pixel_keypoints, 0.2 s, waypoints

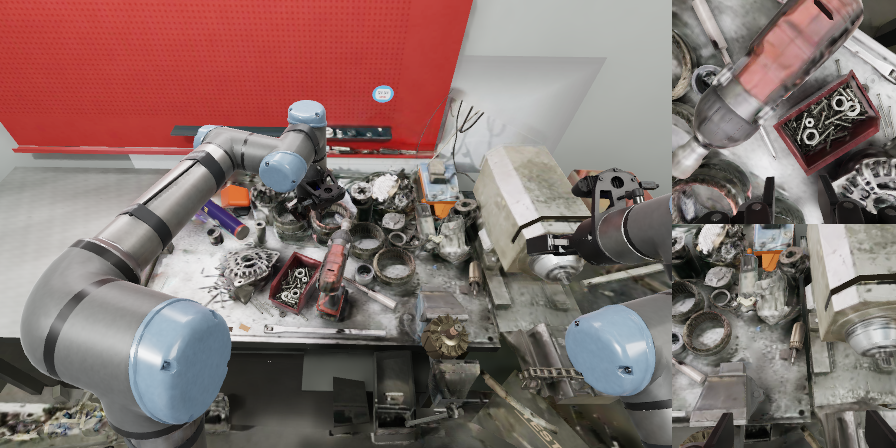R 404 50 660, 2 20 98, 100 3 -3, 87. L -60 -9 931, -1 67 74, -85 38 -36, 33. Camera 959, 1 -67 -74

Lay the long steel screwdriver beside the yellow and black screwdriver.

R762526500686539500748542500 L513445441502505446520493447
